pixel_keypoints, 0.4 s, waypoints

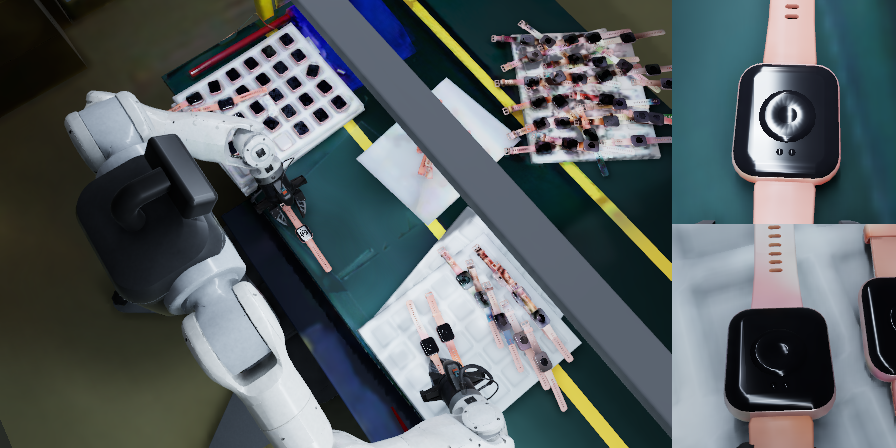R 241 333 1178, -19 -28 94, 94 -33 9, 17. L -111 -17 1332, 33 69 65, -82 55 -17, 39. Camera 1278, -1 -31 -95

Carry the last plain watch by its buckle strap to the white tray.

R621755506596712507604708506 L441442503449503502469482503
